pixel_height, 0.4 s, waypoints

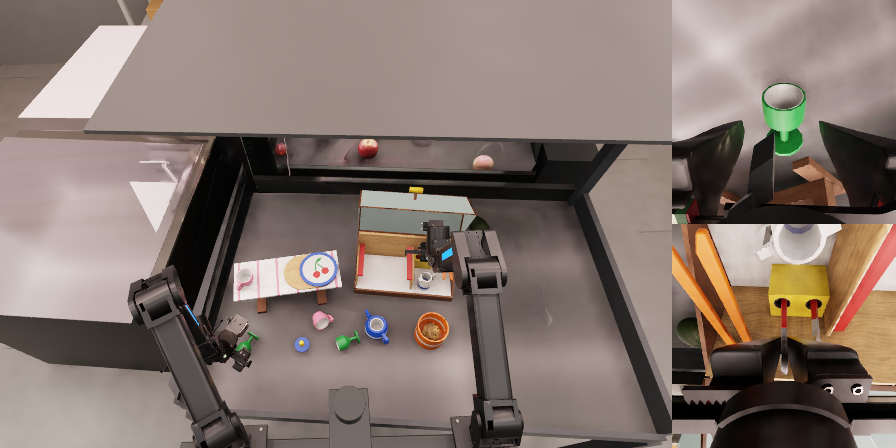R 282 1086 646, 9 79 61, -99 4 10, 6. L -319 1154 351, 18 94 31, -87 0 49, 61. Camera 1219, -2 82 57, 100 2 0

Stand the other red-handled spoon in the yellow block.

R431252126500500500494 L237350065500500500501
